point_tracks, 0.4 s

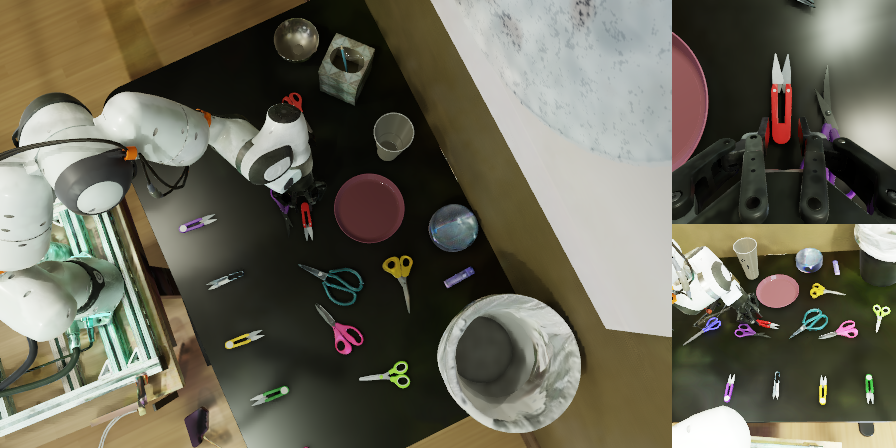R -86 -45 1401, 7 55 84, -99 15 -2, 34. Camera 1414, -1 -13 -99
0: (297.5, 178.8, 1.300)
1: (313.5, 205.4, 1.401)
2: (293.4, 208.4, 1.400)

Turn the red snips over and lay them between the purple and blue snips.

0: (297.5, 177.0, 1.299)
1: (313.7, 203.0, 1.401)
2: (293.9, 206.1, 1.400)
